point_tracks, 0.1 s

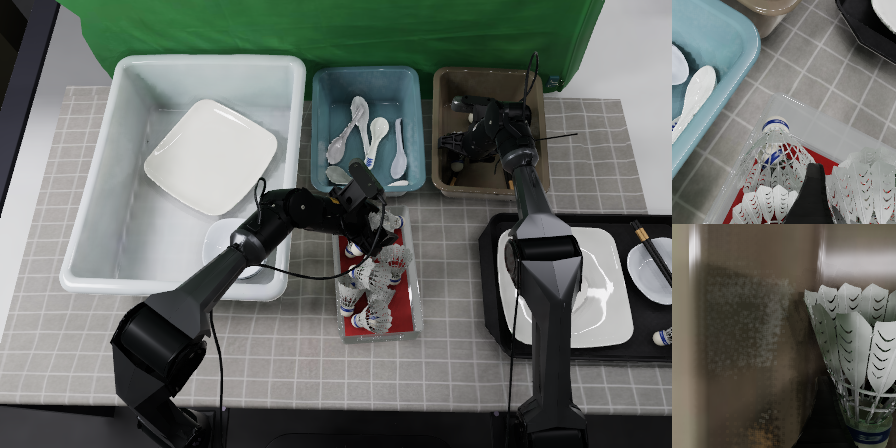R 265 -144 1112, -13 17 98, 99 7 12, 44. L 79 1 924, 69 11 72, 45 71 -54, 61. Camera 1016, -4 -38 -92
0: (484.7, 137.0, 0.995)
1: (446.9, 154.5, 1.108)
2: (476.3, 157.1, 1.116)
10: (334.0, 216.0, 0.838)
11: (392.8, 241.4, 0.902)
12: (370.1, 208.6, 0.946)

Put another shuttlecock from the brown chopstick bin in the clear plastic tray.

0: (483.4, 137.3, 0.997)
1: (445.8, 155.3, 1.110)
2: (475.1, 157.5, 1.118)
10: (339.0, 220.6, 0.874)
11: (393.4, 248.0, 0.938)
12: (371.7, 218.6, 0.984)
